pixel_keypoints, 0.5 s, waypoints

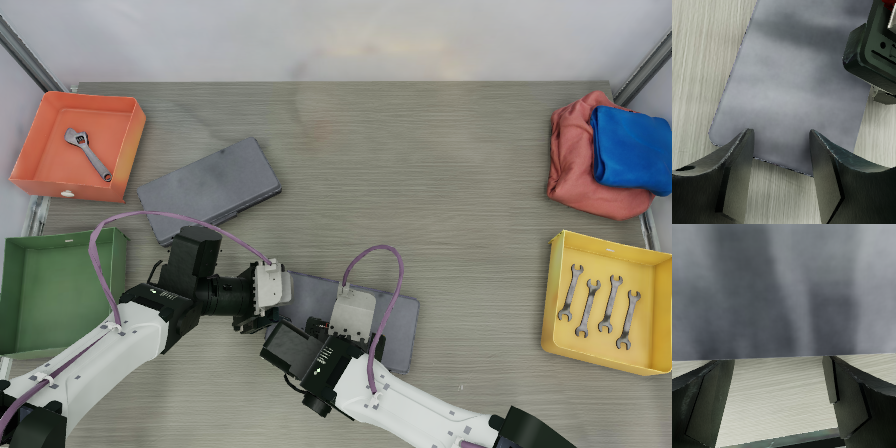R 6 242 813, 11 6 99, 97 20 -12, 71. L -84 131 815, 84 12 53, 10 92 -37, 45. Camera 863, 0 -37 -93

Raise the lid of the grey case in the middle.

R489757492471699492529720493 L379622505448655509446603510
